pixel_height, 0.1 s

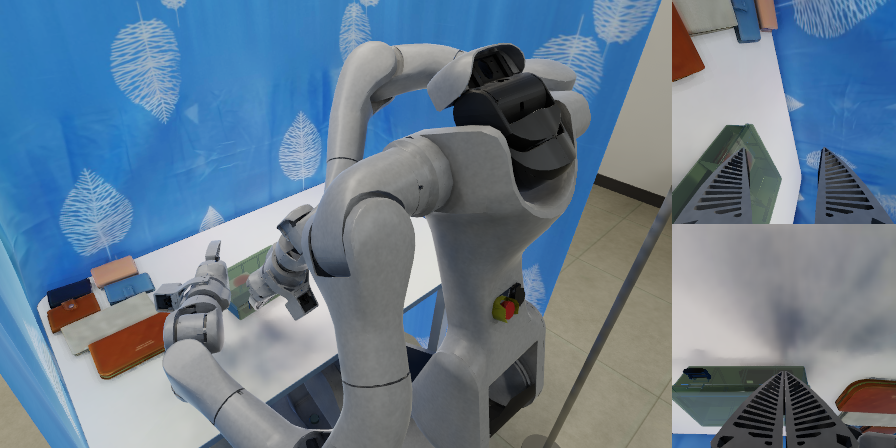R -177 709 717, -39 84 38, -70 -1 -71, 0. L -271 653 789, -13 35 93, -5 -94 35, 94. Camera 756, 0 56 83, 100 0 0

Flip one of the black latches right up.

R258303048501500500500 L219266100499500500501
